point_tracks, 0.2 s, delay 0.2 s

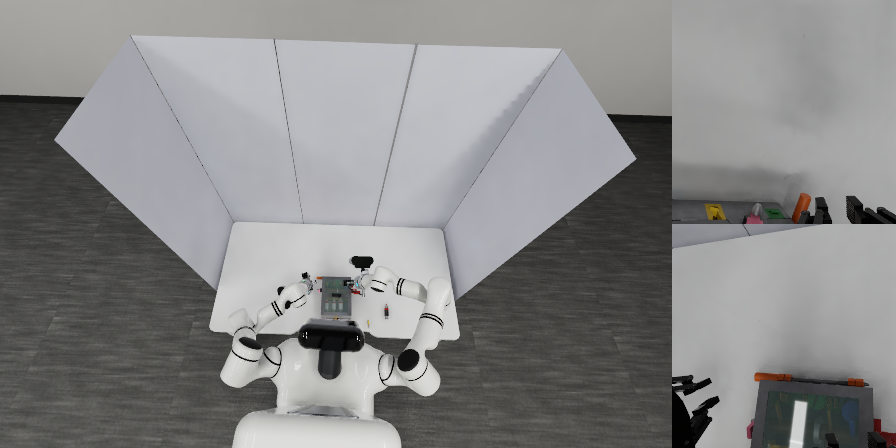R 59 271 1392, -30 20 93, 95 3 30, 30. L -128 265 1446, 5 -1 100, -34 -94 1, 22. Camera 1504, 1 -50 -87
0: (358.6, 282.4, 1.280)
1: (343.7, 283.2, 1.385)
2: (353.9, 282.9, 1.400)
10: (305.2, 284.9, 1.326)
11: (307.6, 275.4, 1.446)
12: (310.5, 283.7, 1.445)

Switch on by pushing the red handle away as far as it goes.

0: (359.4, 282.4, 1.268)
1: (349.4, 289.1, 1.374)
2: (357.0, 281.3, 1.389)
10: (305.2, 285.1, 1.326)
11: (307.6, 275.7, 1.446)
12: (310.5, 283.8, 1.446)
